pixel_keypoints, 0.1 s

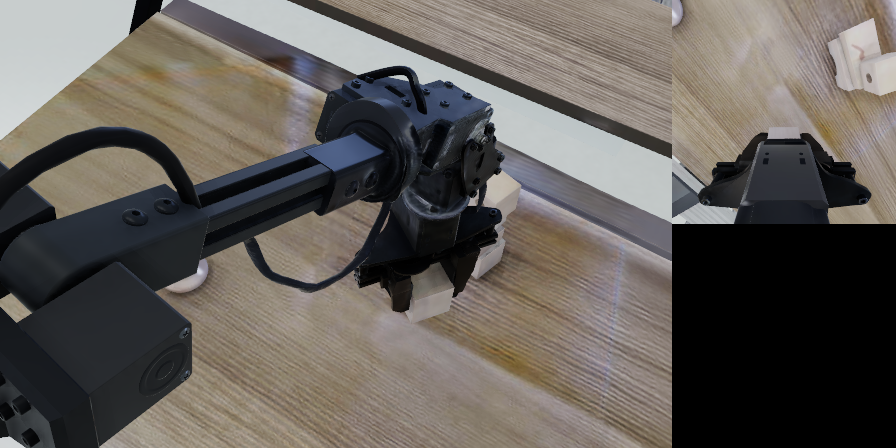R 60 40 584, 0 61 79, 93 -29 22, 29. Camera 593, 0 -60 -80

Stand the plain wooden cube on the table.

R597549511566699517594691503
